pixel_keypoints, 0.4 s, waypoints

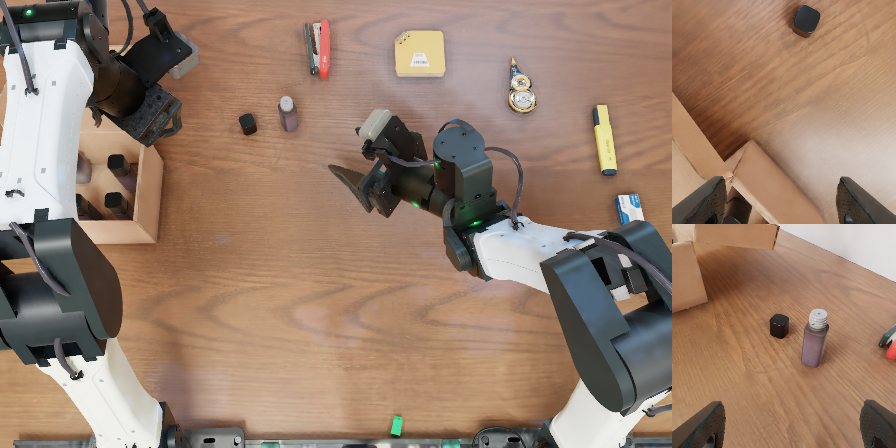R 19 -97 850, -78 -41 47, 56 -79 25, 63. L -231 -141 815, 20 13 97, 76 61 -24, 53. Camera 886, 0 -33 -95

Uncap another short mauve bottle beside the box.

R626444439526470436545379440 L206333411289385432241354423
